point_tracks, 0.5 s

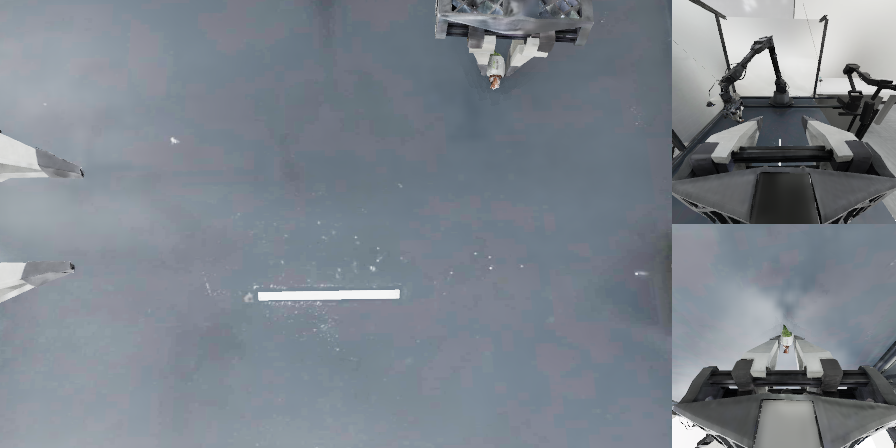R 176 -175 839, 0 42 91, 100 6 -3, 19. L -185 -2 516, 100 0 2, 1 95 -31, 62. Camera 795, 0 -29 -96
0: (520.4, -12.9, 0.730)
1: (478.6, 63.3, 0.839)
2: (514.7, 65.3, 0.838)
10: (-117.7, 221.7, 0.514)
11: (55.3, 280.5, 0.504)
12: (67.7, 164.6, 0.529)

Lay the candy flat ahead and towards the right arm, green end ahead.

0: (545.5, -7.5, 0.753)
1: (508.5, 69.5, 0.861)
2: (533.1, 69.3, 0.860)
10: (-117.8, 221.6, 0.514)
11: (55.3, 280.4, 0.504)
12: (67.7, 164.5, 0.529)
